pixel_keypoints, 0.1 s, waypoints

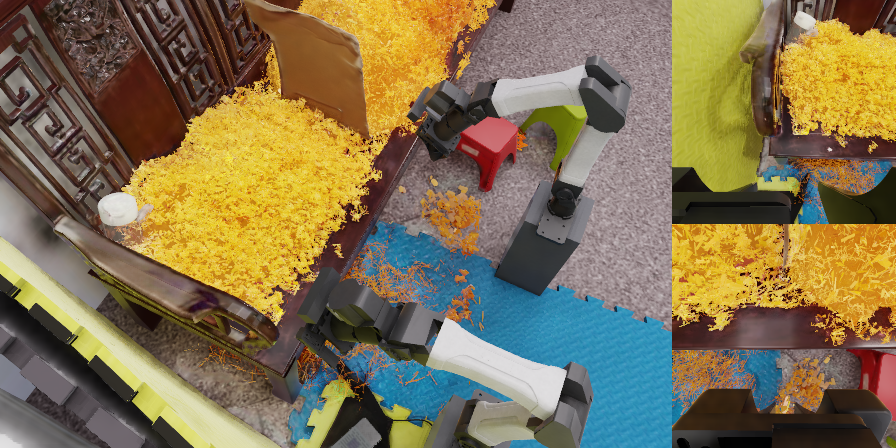R 257 -176 1485, -40 26 88, 47 -76 44, 21. L -23 199 1067, -67 5 74, 44 -78 45, 73. Camera 1592, 0 -50 -86

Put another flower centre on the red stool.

R638359518607390519612377516 L534671500499629500476695500
